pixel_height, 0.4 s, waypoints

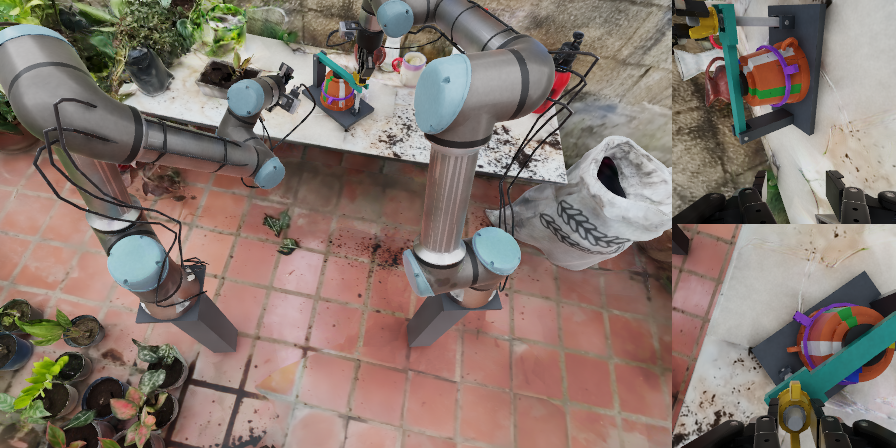R 95 771 968, -9 100 1, -13 -3 99, 28. L -137 759 908, 19 55 81, -46 78 -42, 52. Camera 947, 2 87 49, 100 -2 0

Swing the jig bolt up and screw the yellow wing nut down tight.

R361075176493547496472 L286085188500500500501
